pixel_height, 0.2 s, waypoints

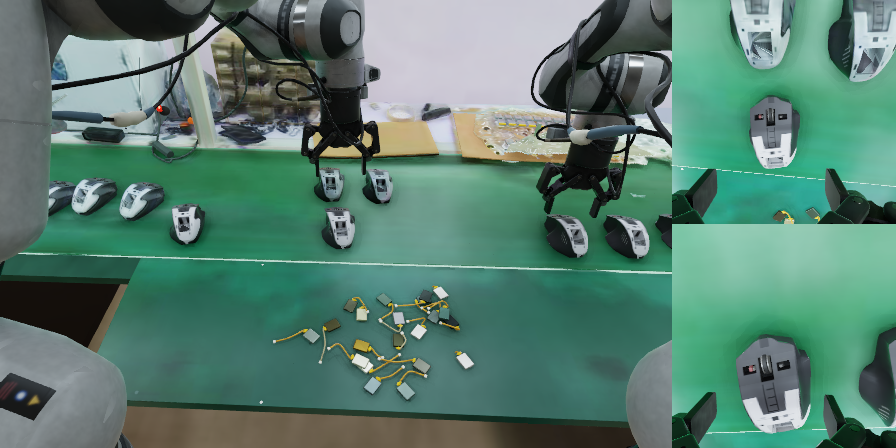R 487 592 660, -4 96 -27, 99 0 -14, 89. L 10 517 696, 1 96 -26, 100 1 7, 89. Camera 647, 0 68 73, 100 0 0

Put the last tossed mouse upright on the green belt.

R586185133501501500501 L340176129500500501500
